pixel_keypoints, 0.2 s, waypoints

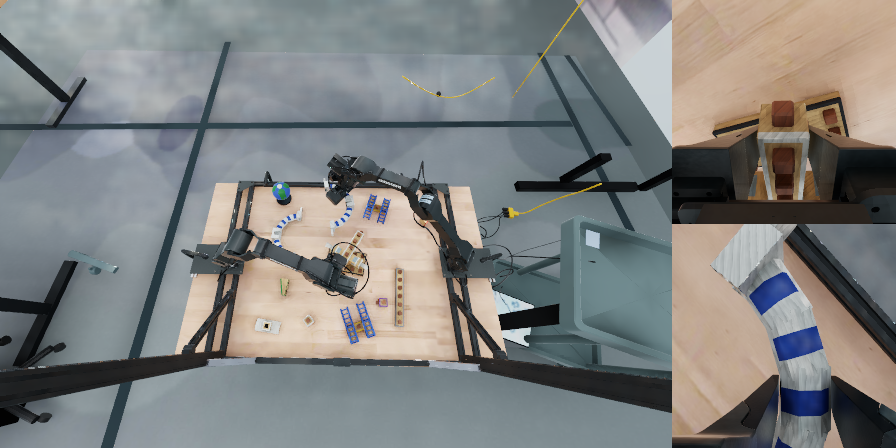R 28 -141 1098, -22 18 96, 69 -67 29, 27. L -3 196 978, 19 12 98, -84 -49 22, 32. Camera 1046, 0 -41 -91

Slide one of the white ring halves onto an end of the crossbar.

R524423462513443468516438462 L492580500497574496501579504
